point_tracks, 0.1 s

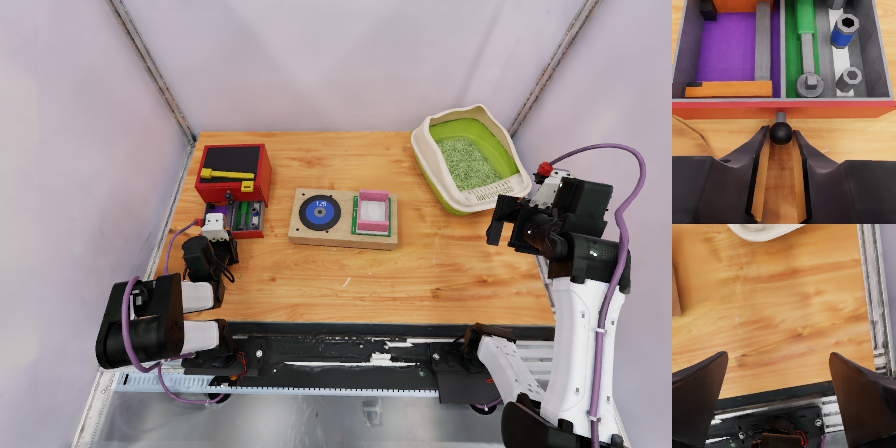R 375 22 672, 15 -24 96, 98 16 -11, 86. L -309 54 926, -2 -58 82, 100 -4 -1, 20. Camera 854, -2 -50 -86
0: (539.8, 252.5, 0.556)
1: (487.1, 230.4, 0.678)
2: (539.5, 238.4, 0.666)
10: (218.7, 271.2, 0.828)
11: (237.2, 242.2, 0.926)
12: (223.6, 242.7, 0.926)

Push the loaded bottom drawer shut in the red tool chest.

0: (539.8, 252.6, 0.556)
1: (487.0, 230.4, 0.677)
2: (539.7, 238.4, 0.666)
10: (219.2, 269.4, 0.831)
11: (234.1, 240.6, 0.928)
12: (227.2, 240.8, 0.928)
